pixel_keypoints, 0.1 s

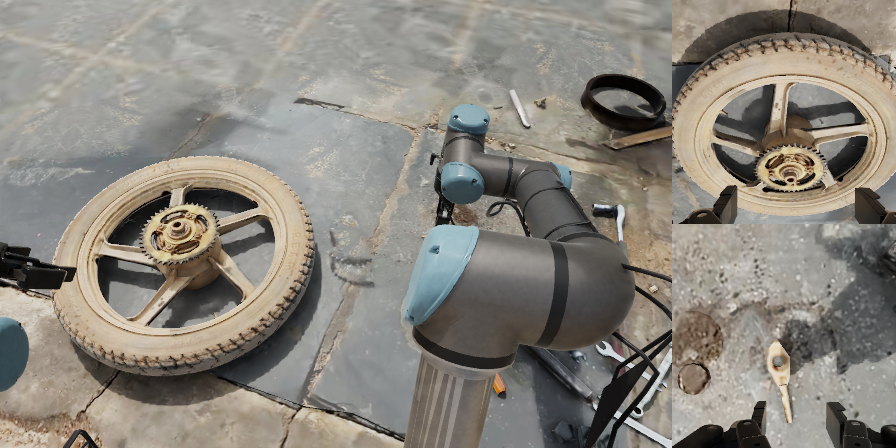R 253 -7 1144, -1 63 78, -28 75 -60, 50. L -445 62 739, 22 11 97, -92 -31 25, 87. Camera 966, 0 -63 -78

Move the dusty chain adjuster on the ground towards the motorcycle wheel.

R627447509618483506615512510 L146556500191543500243577500
